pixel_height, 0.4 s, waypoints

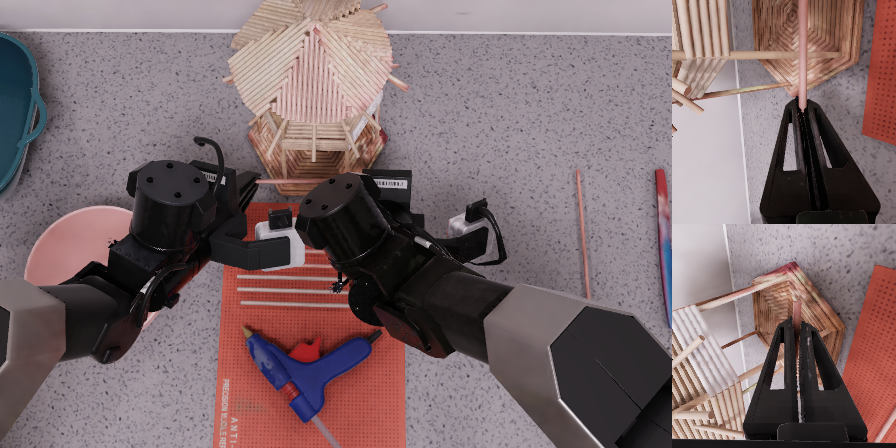R 64 776 284, 8 65 76, 0 76 -65, 3. L -78 780 288, 40 59 70, 0 76 -65, 4. Camera 857, 2 95 30, 100 -2 0

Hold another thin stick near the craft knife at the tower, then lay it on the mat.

R385186080500500500497 L249183077500500500496
